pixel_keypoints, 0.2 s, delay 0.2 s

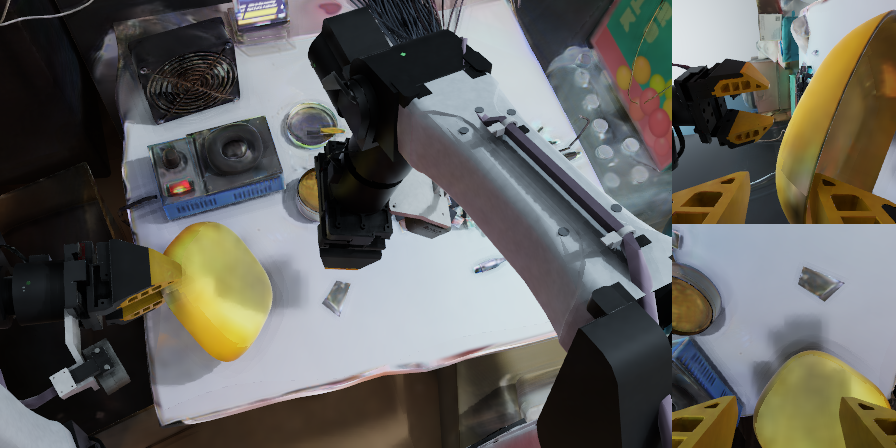R -1 2 635, -26 43 86, 6 90 -43, 51. L -163 54 603, 96 -8 28, -23 39 89, 29. Camera 711, 7 -42 -91

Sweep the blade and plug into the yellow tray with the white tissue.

R535415500497461499501548502 L215593489349567474347554498
